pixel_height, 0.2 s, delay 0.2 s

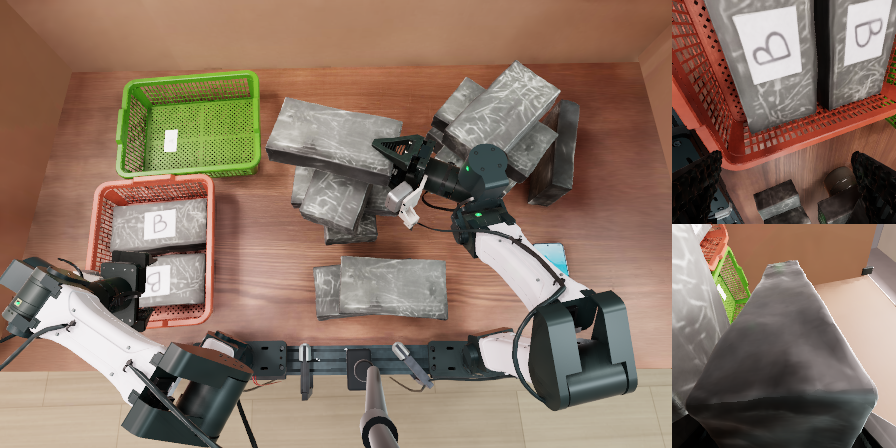R 61 632 332, -91 3 41, 4 -99 17, 48. L -368 738 118, 12 94 31, 7 -32 94, 88. Camera 913, -2 95 31, 100 2 0

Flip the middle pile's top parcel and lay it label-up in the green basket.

R365145310482490510456 L156268228515525511499
